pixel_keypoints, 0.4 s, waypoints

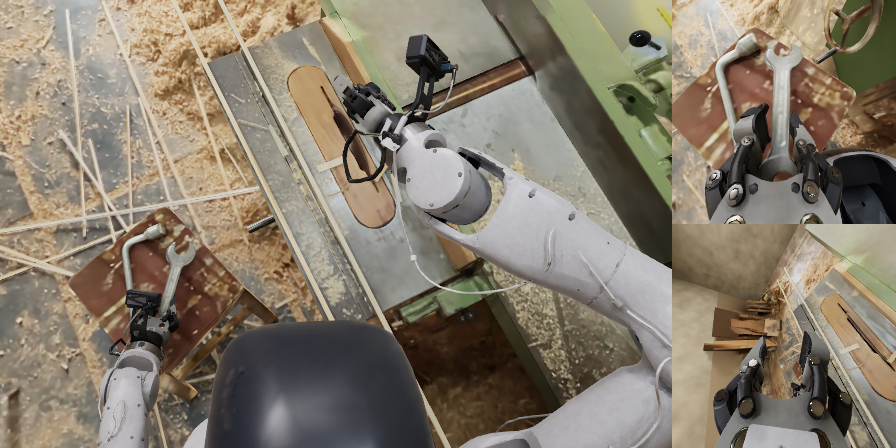R 20 -202 786, -49 -66 57, 60 21 77, 48. L -405 185 1251, 2 -60 80, 99 12 6, 25. Camera 1002, 6 -27 -96

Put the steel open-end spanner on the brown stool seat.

R558366500501285502525311498 L318675516337618515329617517
